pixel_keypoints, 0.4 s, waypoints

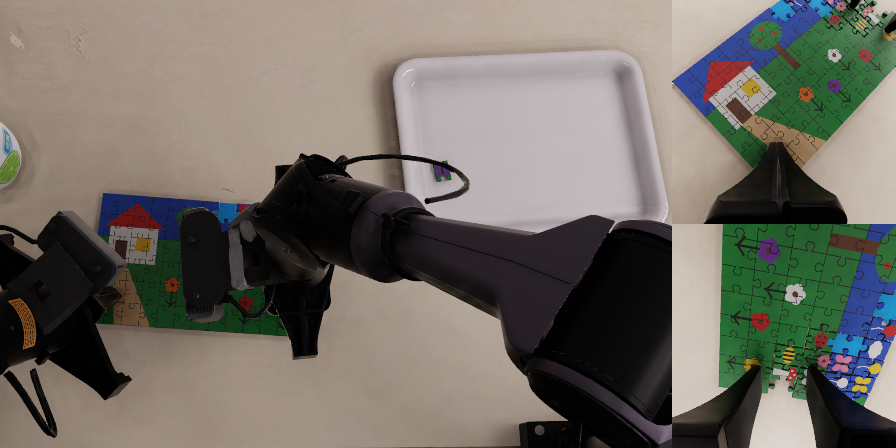R -42 49 837, -9 27 96, -10 -96 26, 34. L -206 69 818, 33 -7 94, 66 73 -17, 0. Camera 836, 9 -27 -96

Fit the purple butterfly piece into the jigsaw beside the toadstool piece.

R463519470456612474454531474 L181653502273634503259609503
